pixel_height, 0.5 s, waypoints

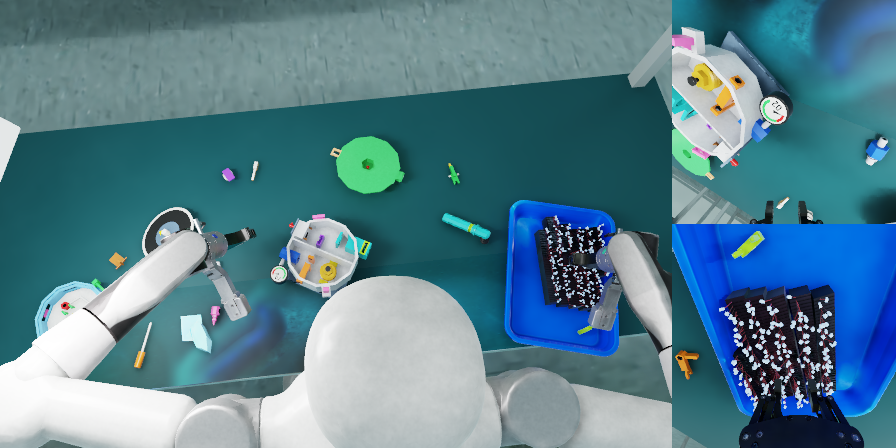R 566 1157 343, 4 97 23, -98 0 20, 31. L -226 1105 392, 25 87 42, -87 39 -29, 29. Camera 1260, -1 93 36, 100 1 0

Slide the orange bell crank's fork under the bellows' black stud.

R656266073507510498501 L245238155500500500500
